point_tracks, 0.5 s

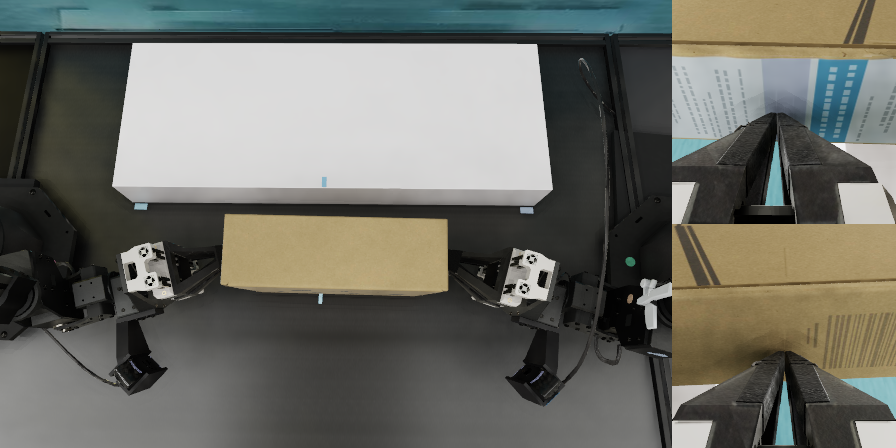R 120 40 567, -95 -30 4, 2 -18 -98, 0. L -119 35 576, 96 -27 1, 4 17 98, 0. Camera 671, -2 -27 -96
0: (547.1, 292.1, 0.563)
1: (441.3, 260.4, 0.577)
2: (445.4, 258.5, 0.557)
10: (129.4, 283.6, 0.575)
11: (233.4, 255.9, 0.586)
12: (229.1, 253.9, 0.566)

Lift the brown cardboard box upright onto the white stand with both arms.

0: (577.6, 285.4, 0.530)
1: (464.5, 251.5, 0.549)
2: (469.0, 249.0, 0.529)
10: (99.3, 269.1, 0.542)
11: (210.8, 242.3, 0.553)
12: (205.5, 239.6, 0.533)
